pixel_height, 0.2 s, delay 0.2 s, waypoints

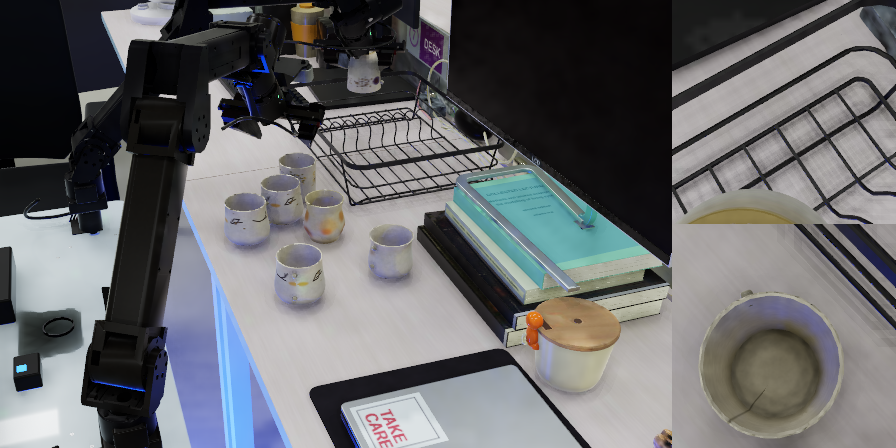R -84 542 1227, 21 82 54, 93 0 -36, 87. L 56 524 1529, 17 73 67, 98 -3 -22, 62. Camera 674, 0 50 87, 100 0 0

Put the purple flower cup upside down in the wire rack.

R283140130499500500501 L360064154503498502484
